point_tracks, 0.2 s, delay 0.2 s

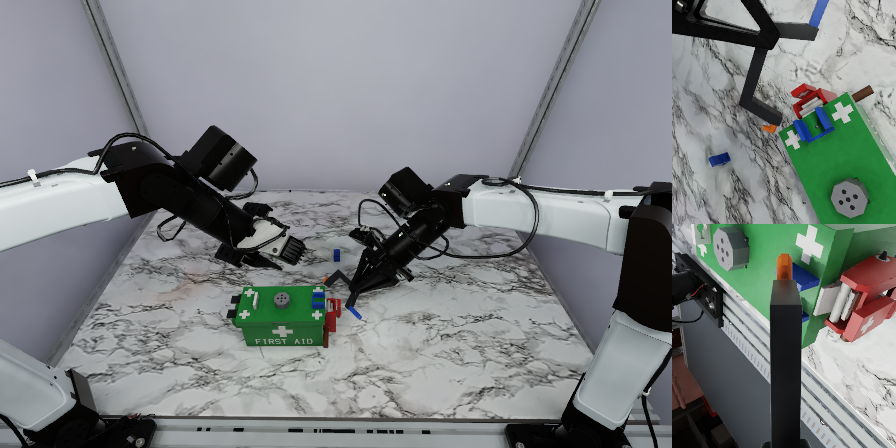R 37 115 594, -71 67 19, 62 48 62, 10. L -94 55 555, 57 50 65, -41 86 -30, 33. Camera 643, 1 -76 -65
0: (406.5, 243.7, 0.571)
1: (351.8, 284.4, 0.585)
2: (361.3, 290.4, 0.603)
10: (224.1, 220.8, 0.478)
11: (273.0, 270.7, 0.547)
12: (287.5, 242.7, 0.563)

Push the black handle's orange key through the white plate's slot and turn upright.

0: (392.6, 236.7, 0.569)
1: (338.1, 279.5, 0.568)
2: (343.2, 283.3, 0.583)
10: (242.5, 218.8, 0.484)
11: (288.9, 270.0, 0.550)
12: (306.7, 243.3, 0.560)
